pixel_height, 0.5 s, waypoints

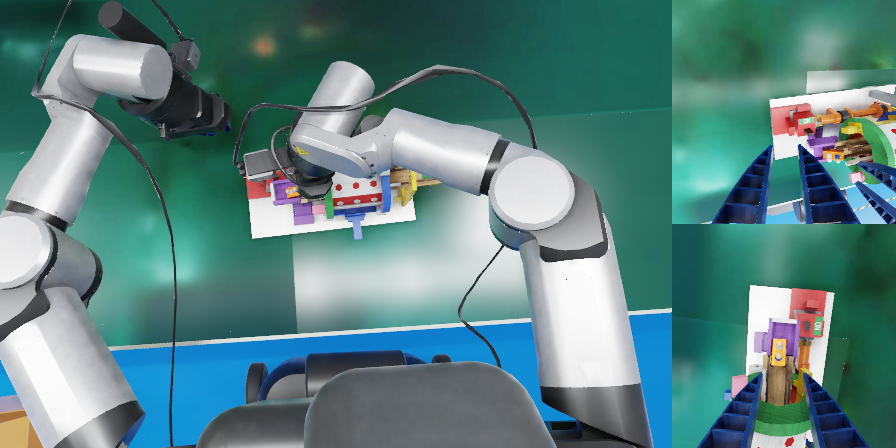R -61 899 220, -23 97 -4, -20 0 98, 41. L -206 874 298, 26 97 3, 96 -26 11, 24. Camera 1071, 0 99 15, 100 0 0

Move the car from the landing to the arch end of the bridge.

R301181160499499500501 L219132198500500500499
